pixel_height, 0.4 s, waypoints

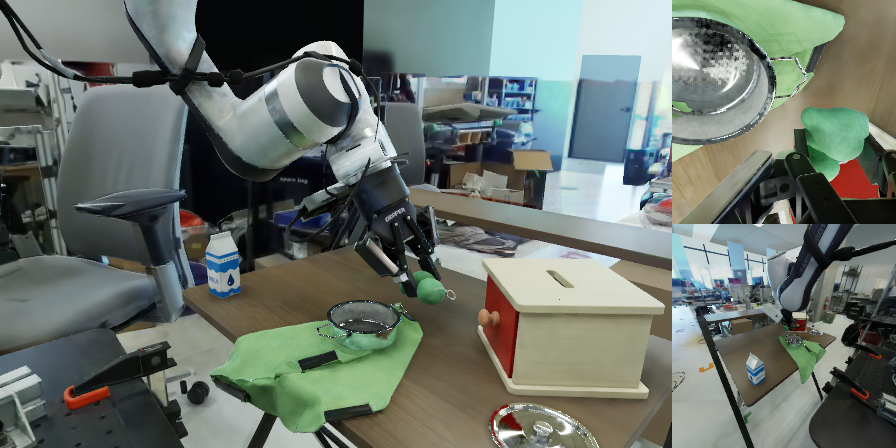R 119 235 570, 43 88 -20, 75 -22 63, 40. Camera 309, 0 26 97, 100 0 0

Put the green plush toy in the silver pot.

R371282083494470509461
